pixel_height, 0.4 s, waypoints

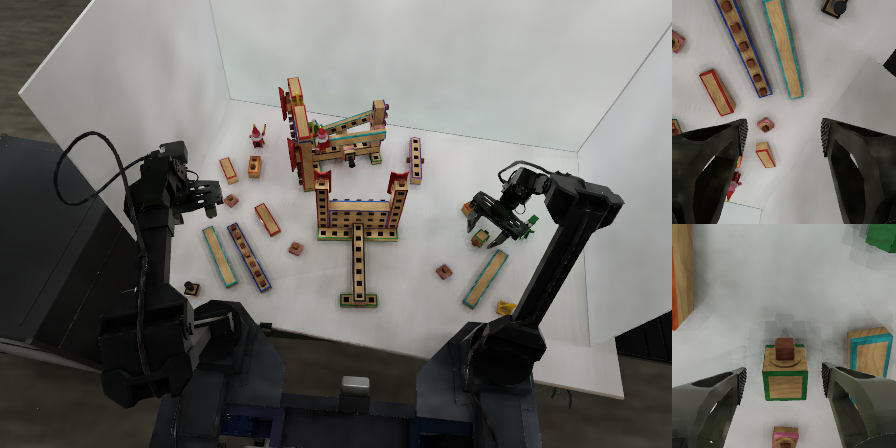R 403 963 515, -20 97 -17, 65 0 -76, 60. L -296 740 442, -5 98 17, -97 -1 -23, 54. Camera 996, 1 87 50, 100 -1 0

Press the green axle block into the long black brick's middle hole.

R481238031500500500459 L196217253499500500501
